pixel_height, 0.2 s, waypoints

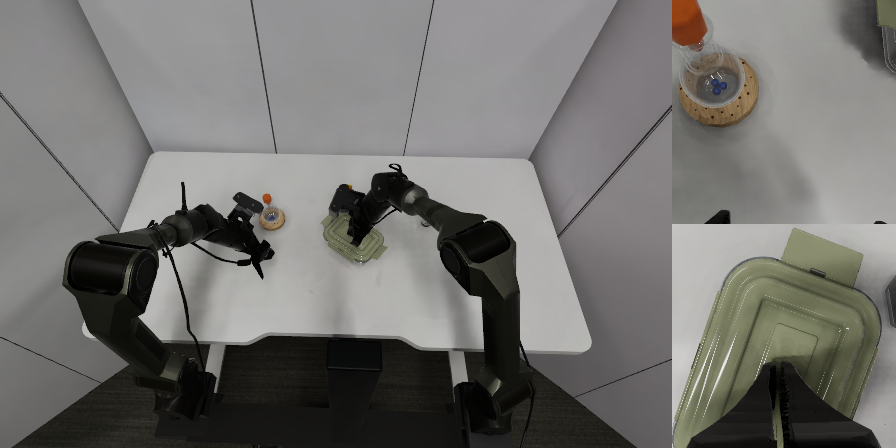R 41 837 541, -31 94 10, 30 -1 96, 0. L -189 833 499, 35 89 30, 77 -9 -63, 71. Camera 910, 0 83 56, 100 0 0

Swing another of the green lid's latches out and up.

R353234069497499498500 L277252071483503479499
